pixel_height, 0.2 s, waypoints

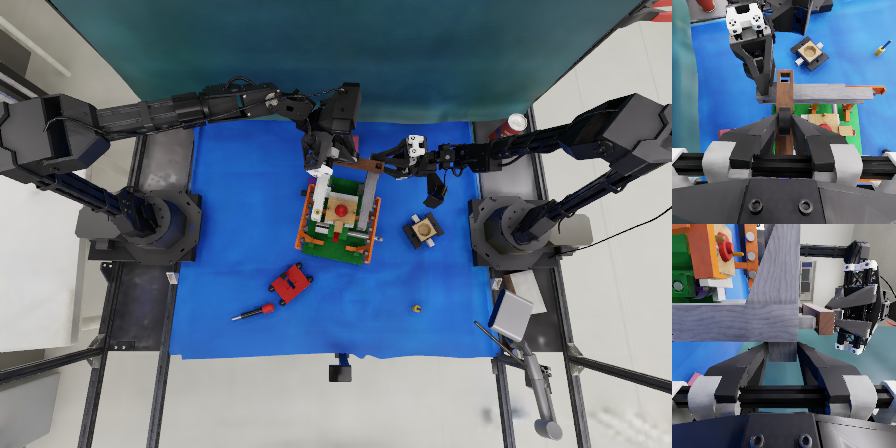R 109 627 286, -100 0 -6, 0 -100 0, 30. L 45 555 265, 69 71 -14, -20 0 -98, 12. Camera 801, 2 98 21, 100 -2 0

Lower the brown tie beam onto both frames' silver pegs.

R376161174500500500470 L352156243500500500488
